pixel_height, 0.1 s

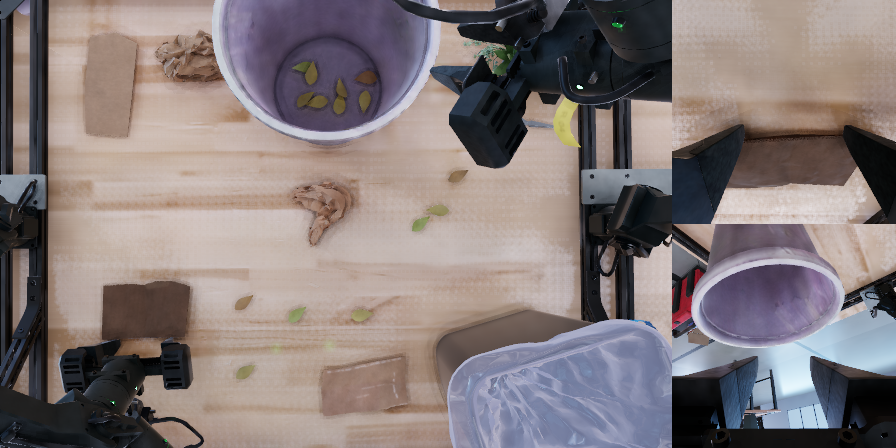R 108 457 154, -62 74 26, -54 -16 -83, 44. L -292 842 -172, -2 96 28, -100 -1 -4, 79. Camera 856, 1 100 2, 100 -1 0

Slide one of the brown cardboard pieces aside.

R458053399500500500501 L143335015501500500501
